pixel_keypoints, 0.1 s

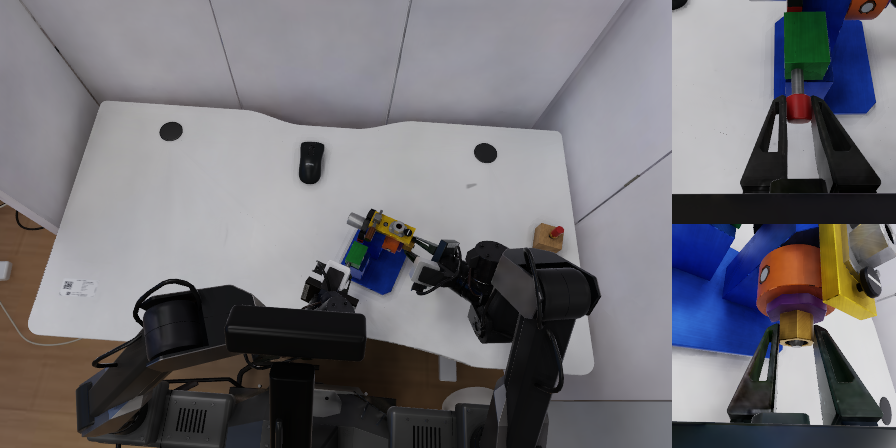R 159 47 903, -63 -45 63, 35 -89 -29, 24. L 13 106 877, 36 -50 79, 90 40 -15, 17. Camera 947, 1 -38 -93

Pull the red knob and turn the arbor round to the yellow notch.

R623578499573545497580522501 L484637498514583499501574498
